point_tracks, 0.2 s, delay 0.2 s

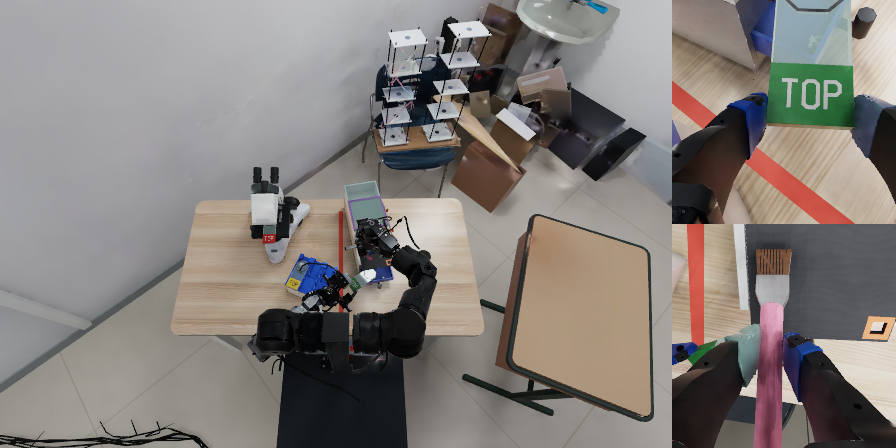R 113 110 1284, 1 46 89, 98 -19 9, 13. L 60 230 1301, 69 -16 70, 57 72 -40, 46. Camera 1354, -2 -47 -88
0: (369.3, 240.2, 1.177)
1: (362.5, 254.8, 1.282)
2: (371.1, 253.0, 1.285)
10: (329.4, 295.4, 1.217)
11: (357.4, 292.8, 1.288)
12: (347.0, 278.8, 1.314)

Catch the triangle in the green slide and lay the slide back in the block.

0: (372.5, 249.5, 1.163)
1: (367.3, 263.6, 1.268)
2: (372.6, 262.5, 1.270)
10: (329.3, 295.3, 1.217)
11: (353.6, 287.8, 1.297)
12: (350.4, 283.5, 1.305)
